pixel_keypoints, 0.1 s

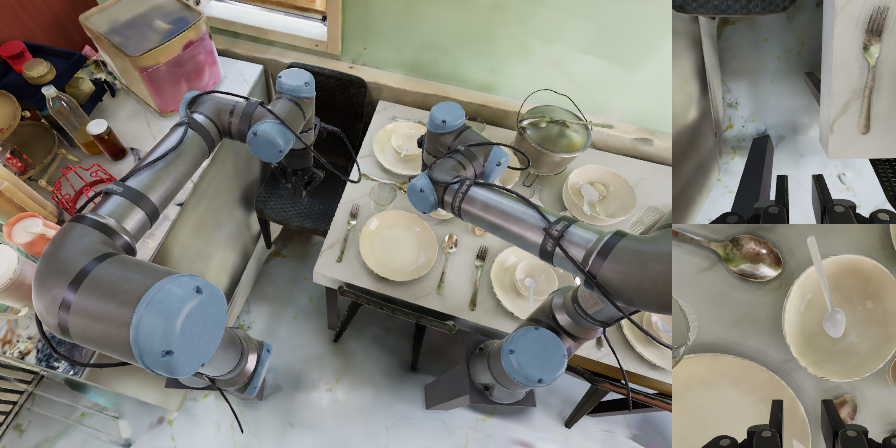R 270 -75 1082, 12 49 87, 99 -3 -12, 28. L -96 -83 985, -5 60 80, 95 27 -15, 19. Camera 1049, 0 -49 -87

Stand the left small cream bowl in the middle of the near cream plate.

R593401516583442514598440515 L461400500471456499455448501
